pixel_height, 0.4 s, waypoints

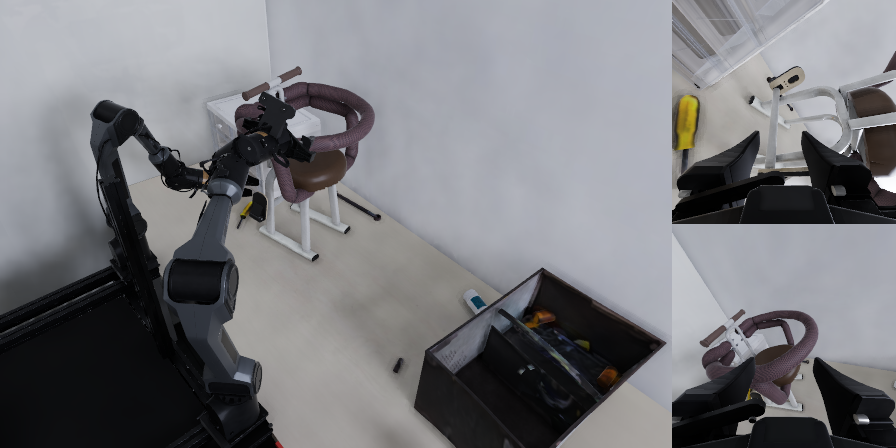R -90 490 956, 39 24 89, 85 27 -45, 75. L -257 814 1235, 87 38 30, 47 -83 -30, 53. Camera 953, 0 61 79, 100 0 0

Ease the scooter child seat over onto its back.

R288090529510504496499 L265193105480506488499
